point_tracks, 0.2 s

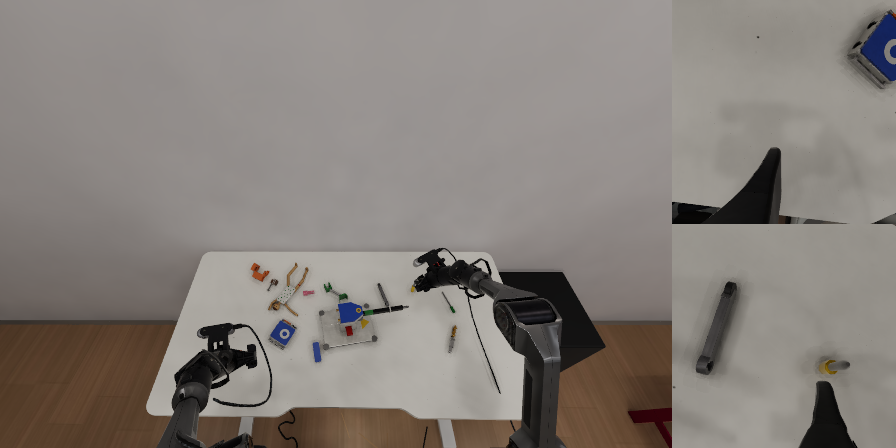R 300 194 1042, -25 26 93, 85 -40 34, 39. L -269 357 806, 2 30 95, 99 -17 3, 89. Camera 1019, -2 -67 -75
0: (442.5, 276.5, 0.930)
1: (415.9, 283.8, 1.032)
2: (428.8, 275.9, 1.052)
10: (218.0, 363.4, 0.692)
11: (256.0, 353.4, 0.808)
12: (215.5, 360.7, 0.805)

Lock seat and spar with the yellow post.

0: (437.8, 277.3, 0.954)
1: (412.2, 284.5, 1.056)
2: (425.0, 276.5, 1.076)
10: (218.0, 363.4, 0.692)
11: (256.1, 353.5, 0.808)
12: (215.5, 360.8, 0.805)
